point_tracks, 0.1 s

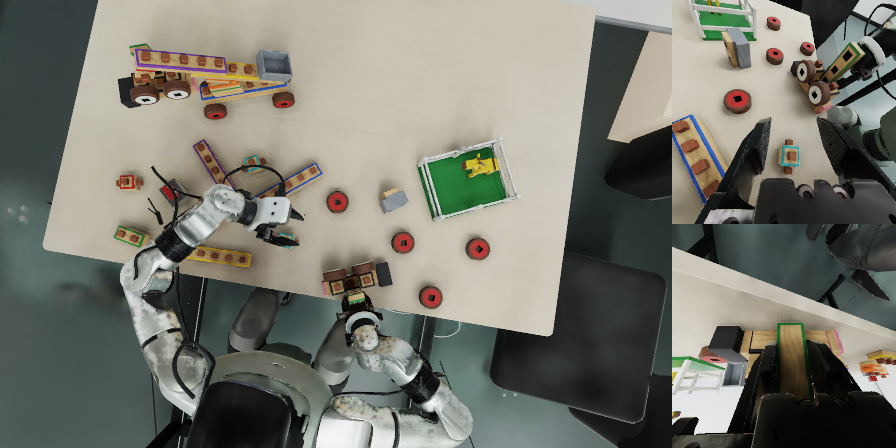R 40 158 889, -13 -43 89, -97 22 -4, 31. L -80 15 821, 78 31 55, -14 93 -33, 51. Camera 935, 0 -7 -100
0: (365.0, 331.5, 0.782)
1: (365.4, 292.6, 0.890)
2: (343.0, 298.0, 0.888)
10: (244.1, 212.3, 0.755)
11: (294.0, 247.9, 0.809)
12: (300.0, 215.2, 0.832)

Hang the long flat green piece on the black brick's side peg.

0: (365.8, 330.4, 0.785)
1: (360.7, 293.3, 0.893)
2: (351.9, 295.1, 0.893)
